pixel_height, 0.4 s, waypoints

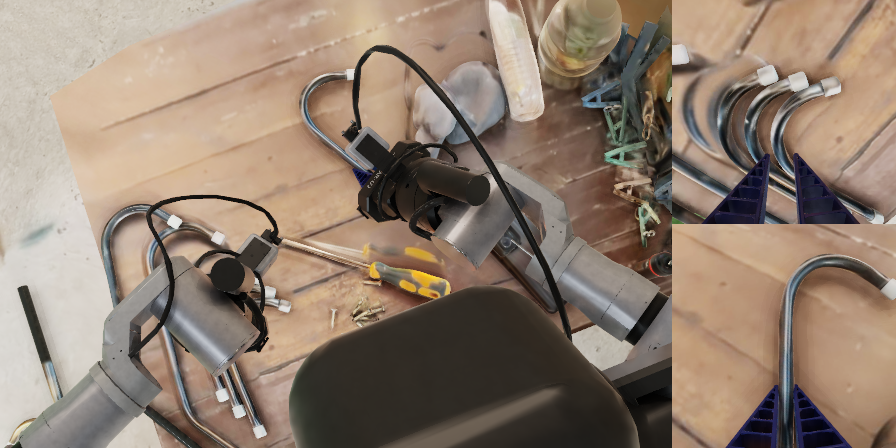R 36 1178 285, -54 74 40, 60 0 80, 14. L -139 1146 65, 5 100 7, 84 0 -54, 22. Camera 1193, 0 99 17, 100 0 0

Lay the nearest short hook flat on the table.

R360168014500500500486 L233319047500500500499
